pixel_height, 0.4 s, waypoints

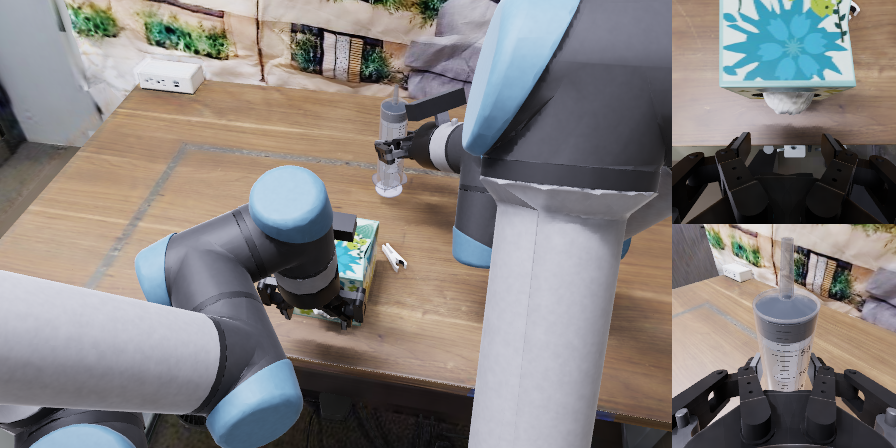R 99 570 778, -43 49 76, 87 -1 50, 46. L -31 628 452, 5 97 24, 98 0 -22, 72. Camera 713, 0 70 71, 100 1 0

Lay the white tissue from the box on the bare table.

R394154118500500500460 L317316085500500500499
